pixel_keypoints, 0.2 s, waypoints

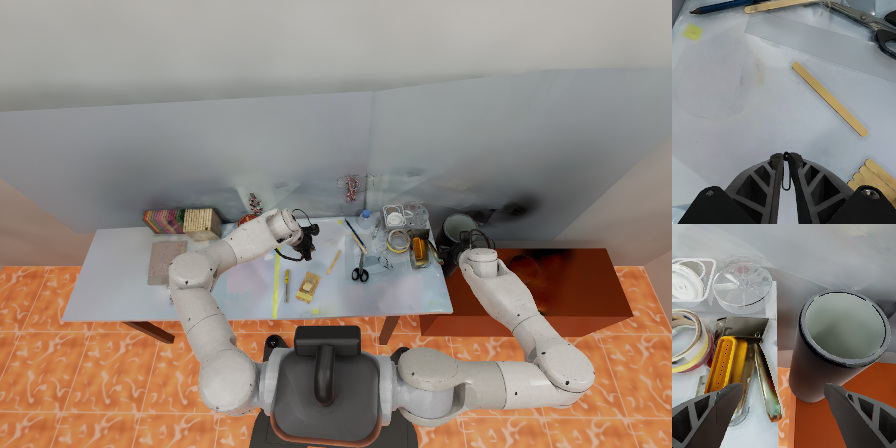R 399 87 1235, -4 -17 98, 100 -8 2, 60. L -89 92 1321, 36 36 86, 35 80 -48, 5. Camera 1263, -2 -50 -87

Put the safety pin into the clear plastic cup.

R628551500603539500626536500 L436503529451520532450517527
